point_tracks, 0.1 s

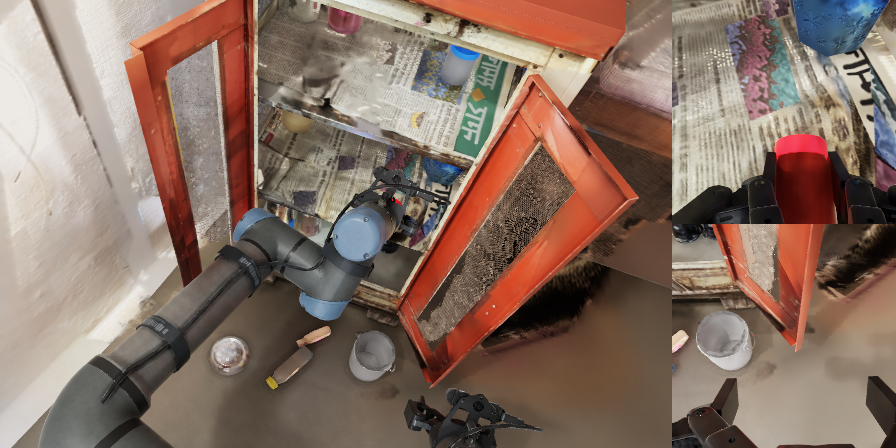R 196 335 908, 10 -5 99, 94 34 -7, 87. L 113 -29 1043, 26 -16 95, 87 46 -16, 35. Camera 1254, 13 -54 -83
0: (453.7, 442.3, 0.788)
1: (416.5, 399.3, 0.911)
2: (473.1, 421.1, 0.904)
10: (380.1, 218.2, 0.929)
11: (402.4, 215.9, 1.038)
12: (378.6, 203.7, 1.047)

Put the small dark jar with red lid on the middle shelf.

0: (453.8, 442.3, 0.788)
1: (416.3, 399.2, 0.911)
2: (473.3, 421.2, 0.904)
10: (387.2, 208.1, 0.954)
11: (399.5, 205.3, 1.068)
12: (391.1, 201.0, 1.071)
